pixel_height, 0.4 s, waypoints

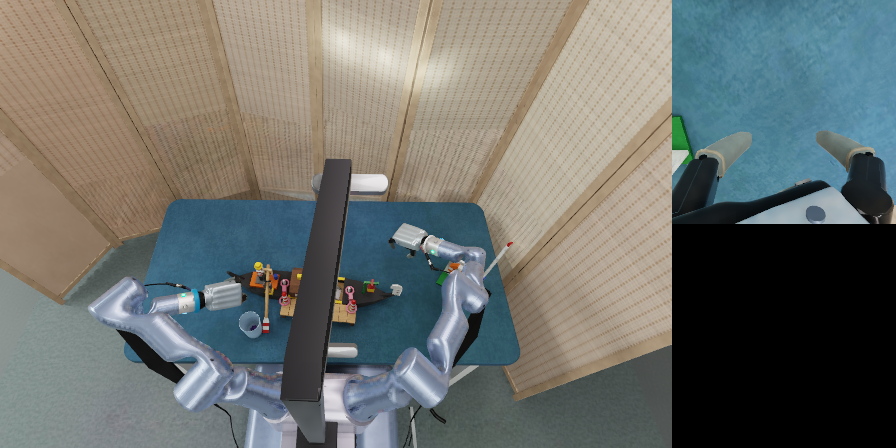R 260 1195 672, -1 100 0, -80 0 60, 51, tips 3 64 133, 5 136 140, -7 87 84, -25 86 81, -44 91 80. L -317 1151 484, -2 85 53, 100 0 4, 20, tips -1 71 135, 1 116 142, 11 83 87, 29 83 82, 48 89 80. Camera 1333, 1 83 55, 100 -2 0

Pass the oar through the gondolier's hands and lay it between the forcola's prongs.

R401251138500500500504t500500500i500500500 L224292189500500500506t500501500i500499500
